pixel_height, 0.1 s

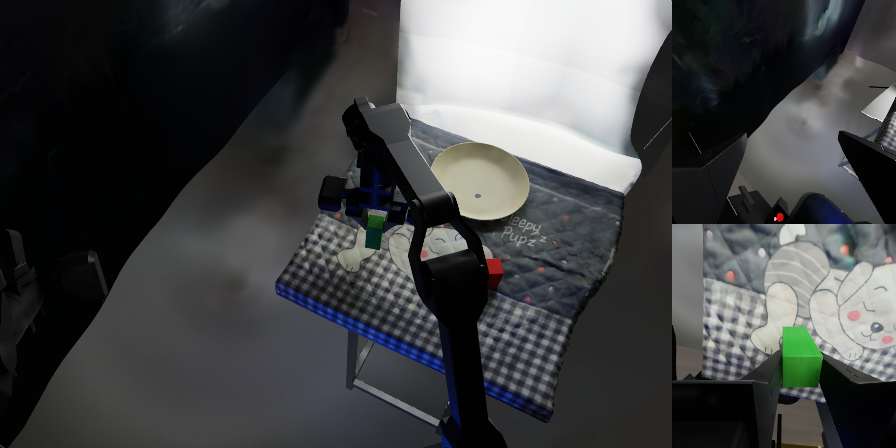R 67 860 592, 0 100 -2, 98 -1 -21, 23. L -383 660 380, -21 63 75, 96 0 27, 86. Camera 959, 0 82 57, 100 0 0

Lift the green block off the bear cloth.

R375227099500501500489 L036274299
